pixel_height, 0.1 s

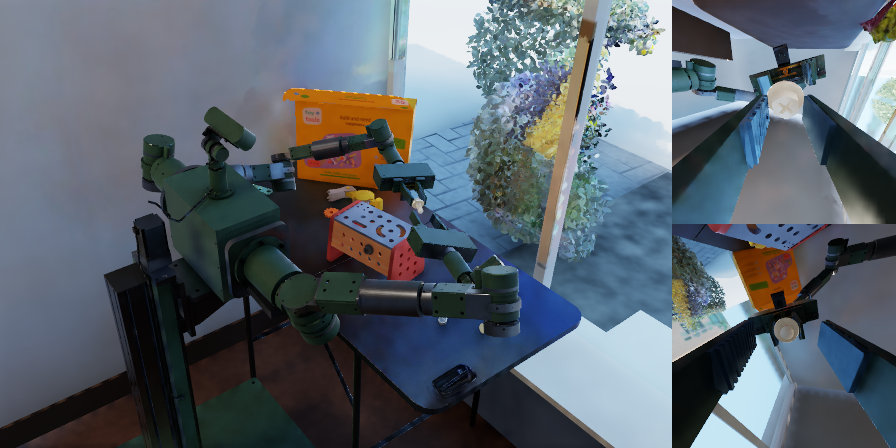R 224 992 1476, -28 -2 96, -90 -33 -27, 56. L 211 973 1537, 22 1 -97, 97 8 22, 30. Camera 1287, 0 56 83, 100 0 0

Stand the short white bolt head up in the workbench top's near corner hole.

R424219291499501500501 L417199315500500500470
